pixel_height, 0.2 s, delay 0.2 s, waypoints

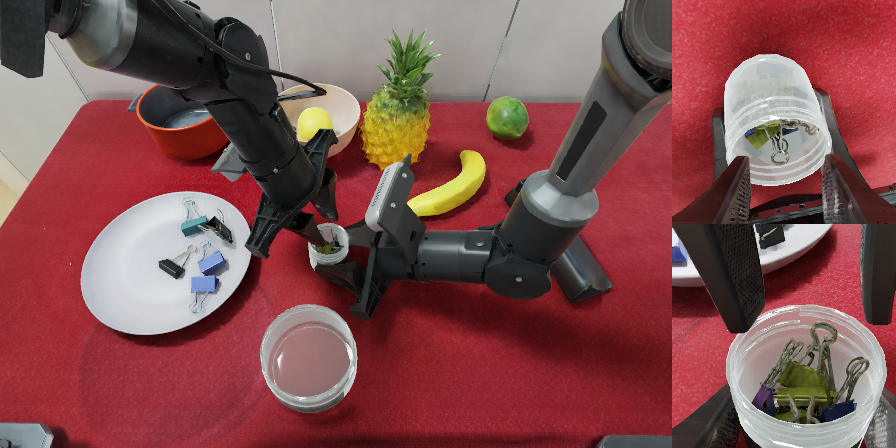R -9 433 268, -84 44 31, 35 1 93, 51. L -23 378 274, 34 94 -2, 44 -14 89, 30. Camera 458, -1 81 59, 100 1 0

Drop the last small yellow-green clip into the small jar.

R333254026500500500495 L303211114500499501499
